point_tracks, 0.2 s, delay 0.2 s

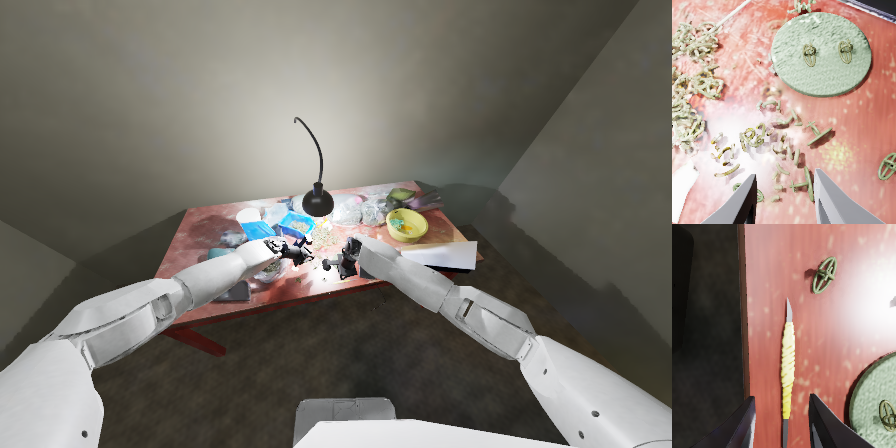R 25 228 841, -24 71 66, -20 -70 68, 29. L -118 150 889, 65 25 72, 42 66 -62, 31. Base. Camera 839, 1 -70 -72
0: (349.4, 259.4, 0.761)
1: (342.9, 280.1, 0.824)
2: (340.5, 270.3, 0.857)
10: (290.1, 252.1, 0.803)
11: (312.9, 260.0, 0.874)
12: (309.2, 251.7, 0.905)
base: (0.000, 0.000, 0.000)

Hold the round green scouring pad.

done
